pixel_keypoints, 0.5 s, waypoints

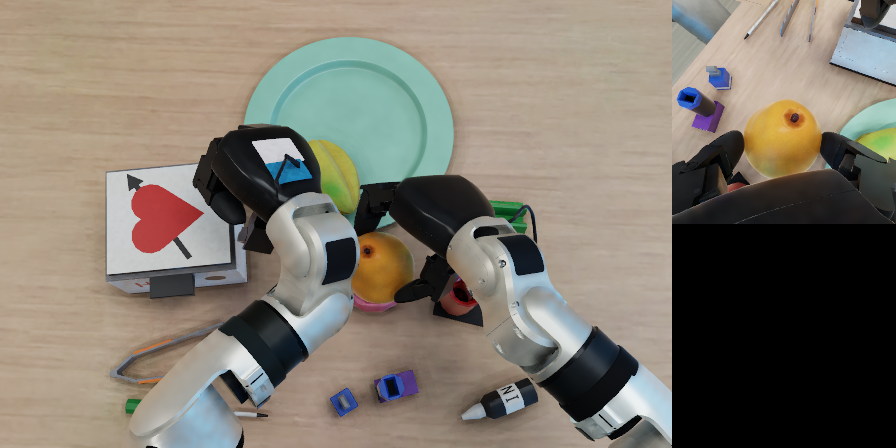R 46 35 650, -45 53 72, -49 -82 29, 62, tips -11 43 136, -13 116 130, -46 39 61. L -89 -23 646, -47 31 83, -15 -95 28, 61, tips 7 50 126, 8 122 133, 44 45 57. Camera 728, -2 -27 -96

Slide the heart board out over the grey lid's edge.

R608457526558595527526519518i500501500 L459405531406421524414527528t500500500
